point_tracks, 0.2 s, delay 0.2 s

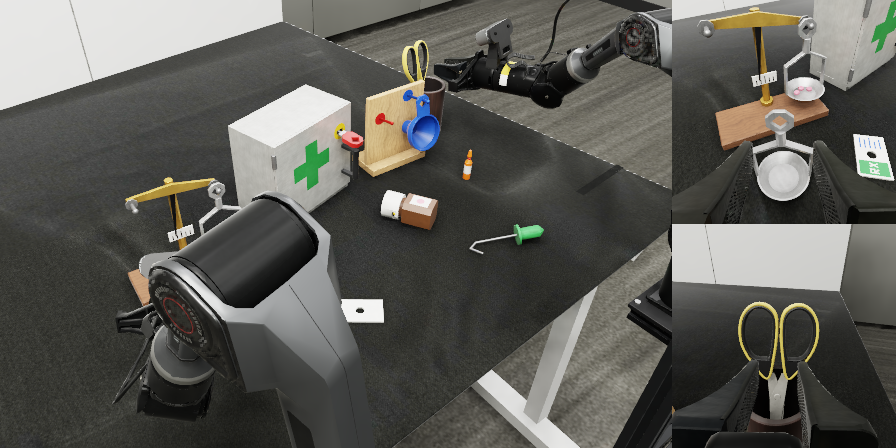R 218 -316 1202, -74 -31 60, 67 -48 57, 28. L -183 84 776, -15 -31 94, 99 -8 13, 42. Camera 685, -1 -77 -64
0: (499.4, 75.3, 1.130)
1: (438.3, 69.6, 1.188)
2: (452.0, 61.6, 1.216)
10: (185.8, 333.8, 0.663)
11: (218.3, 286.8, 0.780)
12: (169.6, 291.3, 0.772)

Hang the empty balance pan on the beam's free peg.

0: (499.4, 75.3, 1.130)
1: (438.3, 69.7, 1.188)
2: (452.1, 61.5, 1.216)
10: (181.2, 332.6, 0.667)
11: (216.1, 283.6, 0.782)
12: (167.0, 288.1, 0.776)
